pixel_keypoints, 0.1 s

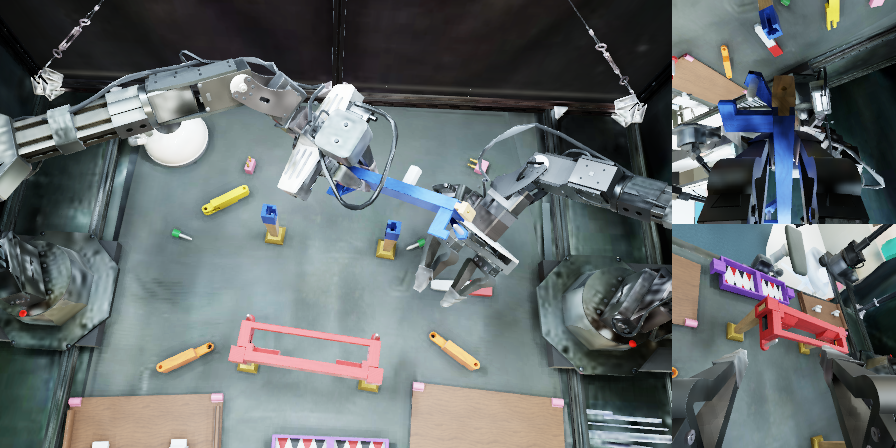R 138 97 733, -63 75 23, -71 -42 -56, 57. L 44 -60 701, 69 46 56, 49 -87 11, 14. Camera 924, 1 -35 -94

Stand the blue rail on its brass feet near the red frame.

R657475514615578530581552526 L467360498535425497528444499
